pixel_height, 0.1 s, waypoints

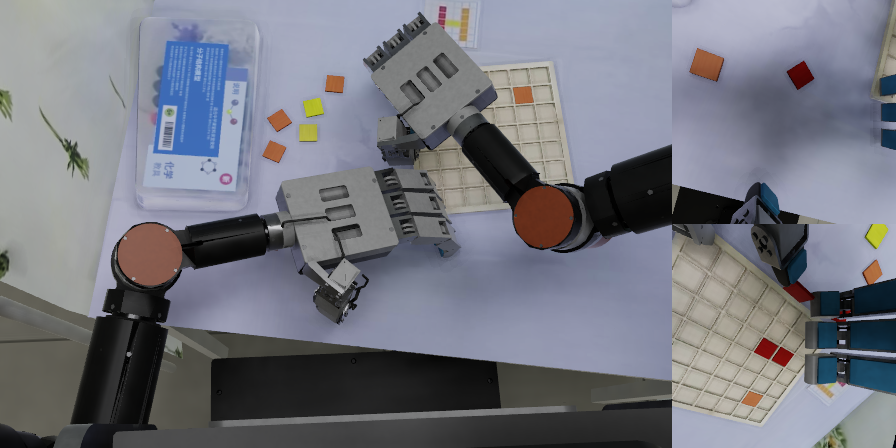R 98 863 404, 28 96 4, 1 4 -100, 12, tips -99 -70 133, -90 -98 126, -59 -104 114, -34 -119 110. L 31 873 186, -15 98 -13, 66 20 73, 142, tips -105 37 147, -155 202 129, -125 219 128, -94 234 127. Camera 907, 0 96 28, 100 0 0

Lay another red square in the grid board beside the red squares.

R409116054499501501499t499500500i500500500m500500500r500500500 L359276034499500500501t500501500i501498501m501498501r501498501
